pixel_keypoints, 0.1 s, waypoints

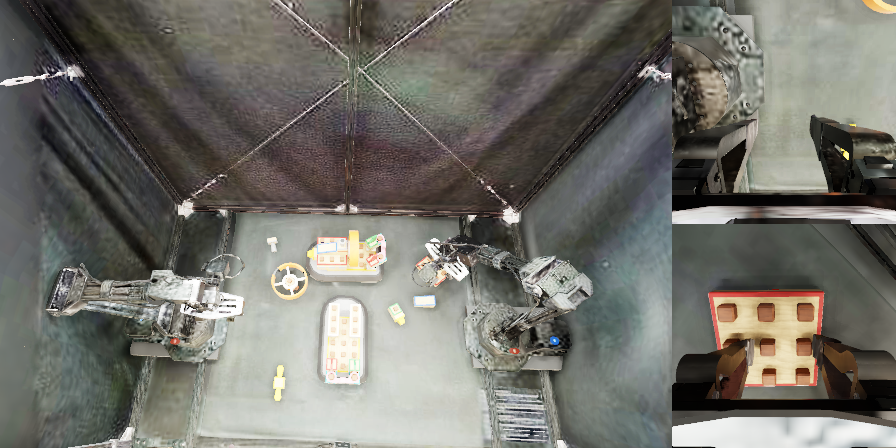R 349 148 1263, 0 45 90, 62 70 -35, 53. L -305 250 1023, 1 44 90, 100 2 -3, 45. Camera 1228, 0 -44 -90

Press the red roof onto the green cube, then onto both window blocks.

R613546498600560493607571504 L374620500399638500378636500
